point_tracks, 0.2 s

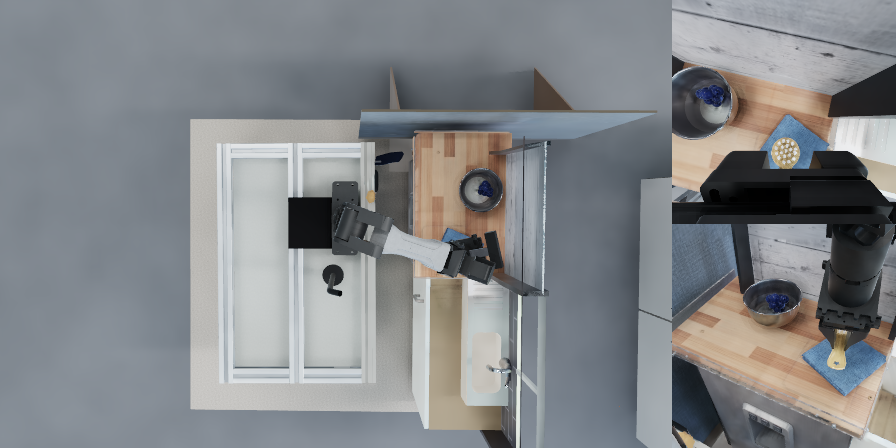R 309 72 1926, 38 -14 92, 22 97 6, 13. Camera 1983, -2 3 -100
0: (442.1, 259.6, 1.816)
1: (451.8, 245.2, 1.925)
2: (454.5, 257.3, 1.927)

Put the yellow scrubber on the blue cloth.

0: (444.7, 261.7, 1.837)
1: (455.7, 248.5, 1.945)
2: (457.5, 255.7, 1.946)
